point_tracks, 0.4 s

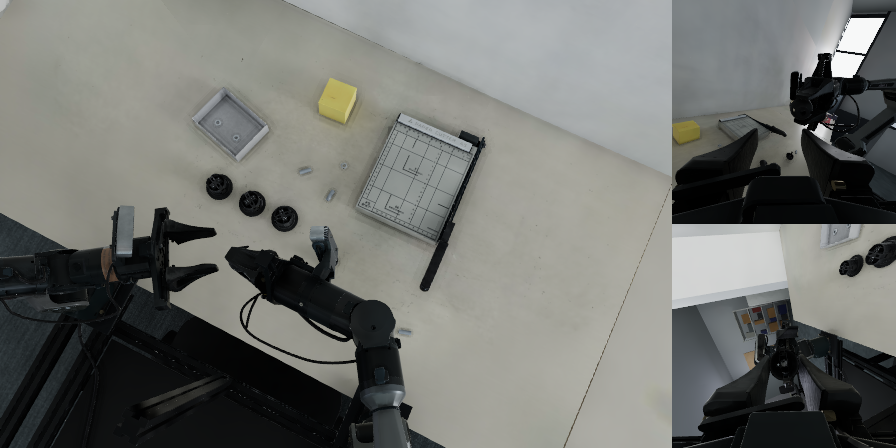R -140 55 798, -87 -37 34, 15 46 88, 35. L -197 40 833, 99 -14 4, 14 88 -44, 54. Camera 1101, 0 -19 -98
0: (310.0, 294.7, 0.757)
1: (235.0, 253.5, 0.774)
2: (246.3, 268.4, 0.822)
10: (129.5, 261.6, 0.829)
11: (208.7, 272.4, 0.817)
12: (206.8, 229.0, 0.850)

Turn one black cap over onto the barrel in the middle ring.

0: (310.0, 294.9, 0.757)
1: (236.2, 255.7, 0.779)
2: (244.9, 267.0, 0.816)
10: (121.8, 268.5, 0.820)
11: (196.3, 282.0, 0.790)
12: (199.5, 237.2, 0.825)
